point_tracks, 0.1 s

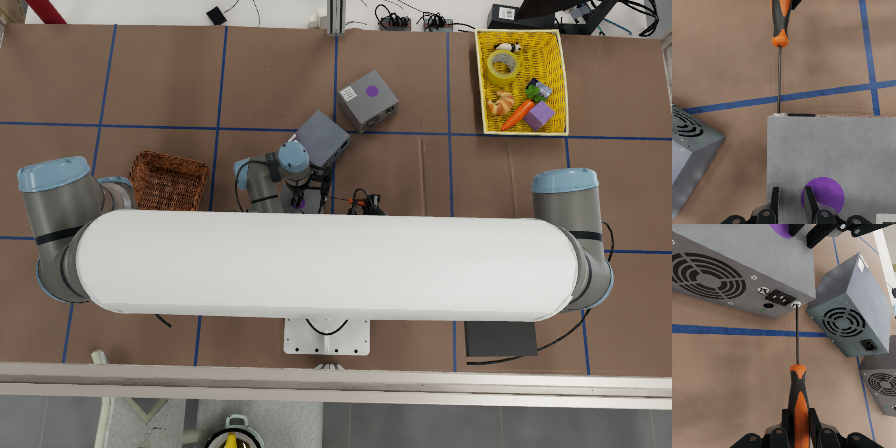R 96 -61 1623, -18 -43 89, 14 -90 -41, 23. L -110 -97 1602, -1 25 97, -17 95 -25, 27. Camera 1627, 1 -25 -97
0: (375.5, 220.7, 1.517)
1: (365.1, 210.9, 1.632)
2: (367.3, 198.4, 1.614)
10: (298.4, 180.4, 1.486)
11: (299.3, 200.1, 1.596)
12: (302.2, 186.1, 1.608)

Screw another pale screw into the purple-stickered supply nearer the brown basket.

0: (372.1, 233.1, 1.540)
1: (364.5, 208.5, 1.632)
2: (365.4, 203.8, 1.617)
10: (297.7, 180.8, 1.488)
11: (298.5, 200.6, 1.598)
12: (301.3, 186.5, 1.610)
